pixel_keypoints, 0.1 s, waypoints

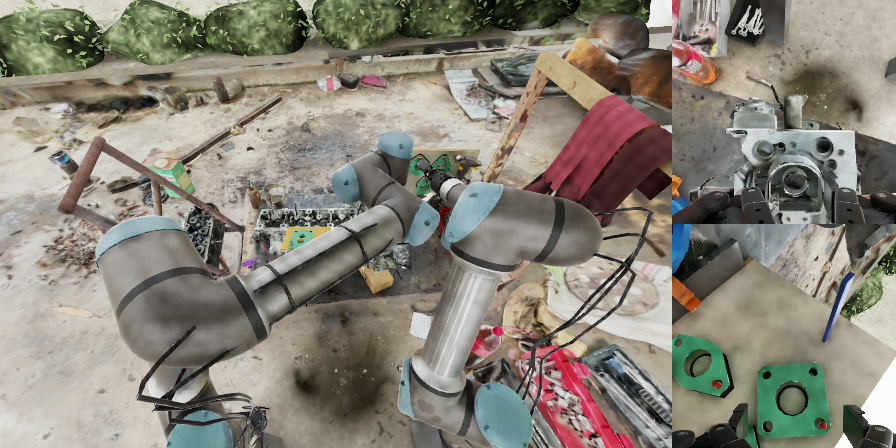R 325 -198 1065, -22 -50 84, -67 -55 -50, 79. L 135 39 836, 2 68 73, -93 29 -24, 45. Camera 924, -2 -63 -77

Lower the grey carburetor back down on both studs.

R604438500593432498582408503 L548465484540512492547509481
